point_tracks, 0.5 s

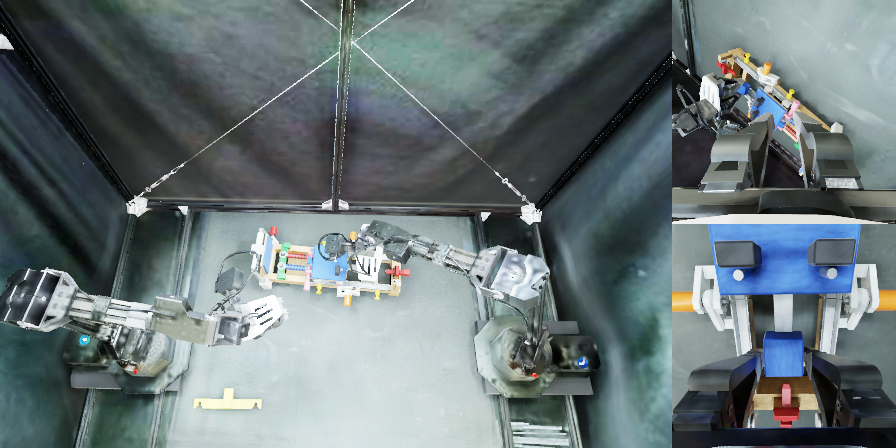R 85 116 1239, -4 44 90, 10 -89 44, 33. L -122 207 999, 45 6 89, -79 49 36, 17. Camera 1236, 3 -44 -90
0: (372.5, 249.8, 1.131)
1: (366.9, 276.2, 1.227)
2: (368.3, 257.8, 1.251)
10: (245.7, 326.5, 0.892)
11: (273.6, 322.5, 1.006)
12: (286.3, 315.4, 0.993)

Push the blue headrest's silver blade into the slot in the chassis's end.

0: (369.1, 249.3, 1.131)
1: (364.0, 273.5, 1.230)
2: (365.1, 259.6, 1.248)
10: (245.8, 326.6, 0.892)
11: (273.5, 322.5, 1.006)
12: (286.4, 315.3, 0.993)
